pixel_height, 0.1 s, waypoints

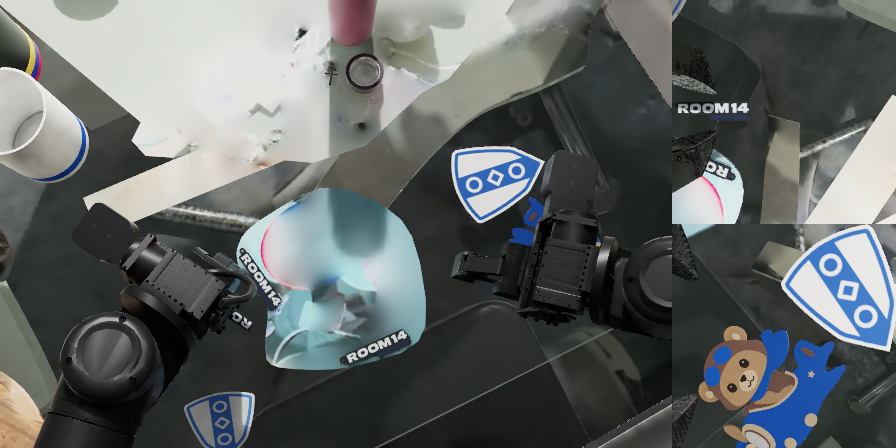R 215 962 73, 0 100 1, 97 0 -26, 95. L -145 948 55, -1 100 0, 55 0 83, 36. Camera 981, 0 99 16, 100 0 0

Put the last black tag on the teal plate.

R521284012500530500500 L218301033500500500501
